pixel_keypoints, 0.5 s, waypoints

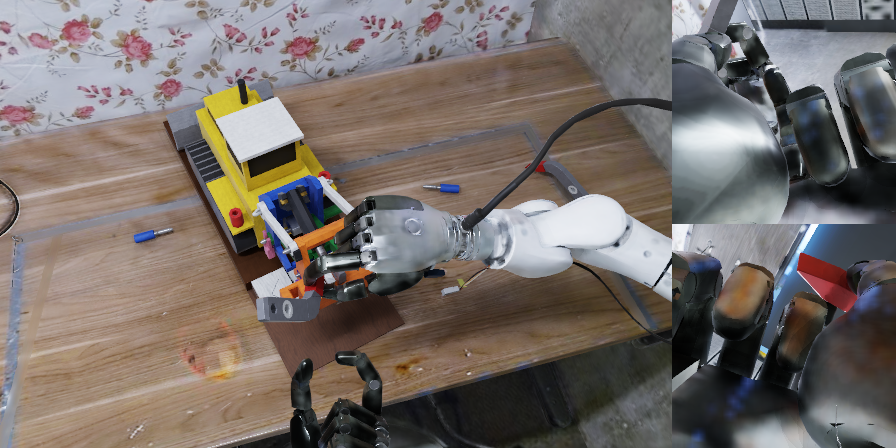R -23 73 663, -80 59 8, 49 58 65, 14, tips 53 -142 239, 54 -167 239, 48 -134 149, 70 -130 139, 78 -143 115. L -13 152 621, -31 -94 -12, 90 -26 -34, 29, tips -26 137 239, -26 174 239, -7 147 143, 14 148 139, 24 161 123. Camera 893, 0 -56 -83

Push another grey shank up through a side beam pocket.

R548488494473600488483610476t500500500r500500500 L521852500510701499466713501t500500500i500500500m500500500
